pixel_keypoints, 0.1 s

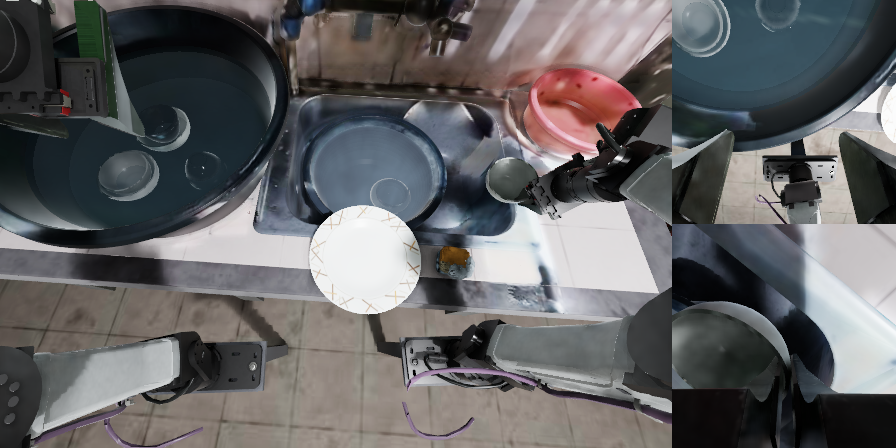R 391 -53 562, 21 -7 98, 49 87 -5, 6. L -278 -116 312, -1 -8 100, 100 -1 1, 87. Camera 752, 2 -39 -92

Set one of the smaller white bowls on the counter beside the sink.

R751462460708456467712468469 L127277500
